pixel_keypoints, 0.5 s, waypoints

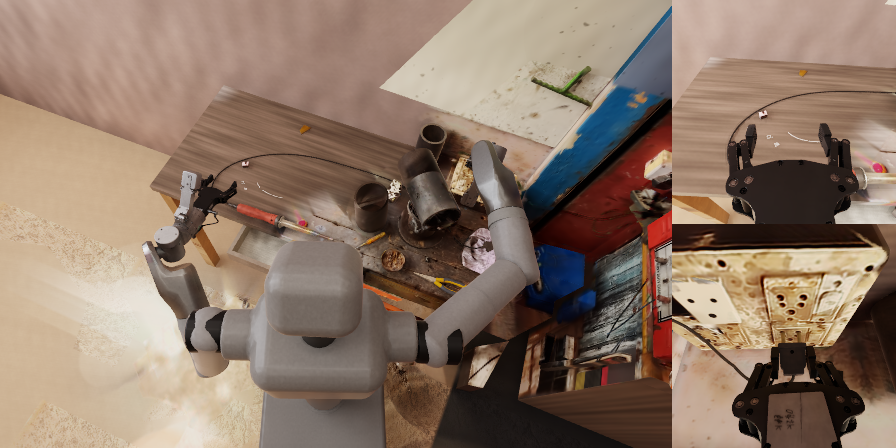R 472 -185 1342, 19 -3 98, -92 -35 17, 30. L -336 -121 1181, 32 -69 65, 95 27 -17, 70. Camera 1197, 2 -46 -89

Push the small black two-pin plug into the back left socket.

R647411499644418501638416497
